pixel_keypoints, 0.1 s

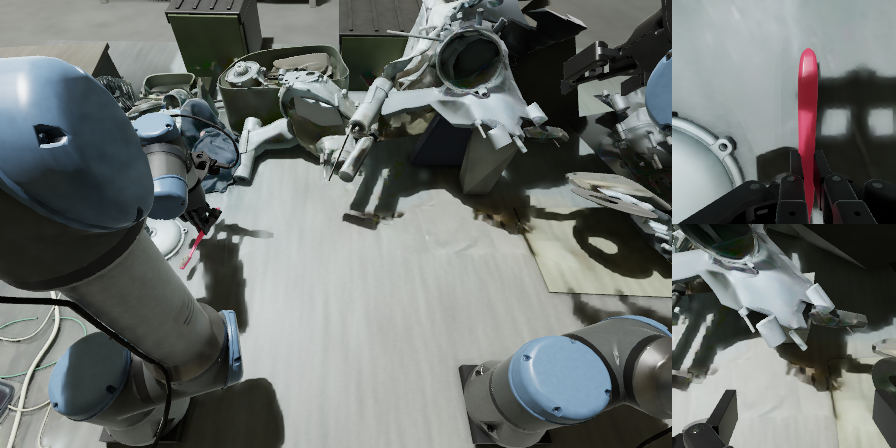R 401 -211 556, 0 8 100, 100 3 0, 88. L -331 12 884, -2 59 81, 96 22 -14, 10. Camera 773, 1 -59 -81

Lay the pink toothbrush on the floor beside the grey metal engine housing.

L354463507373511507366508505
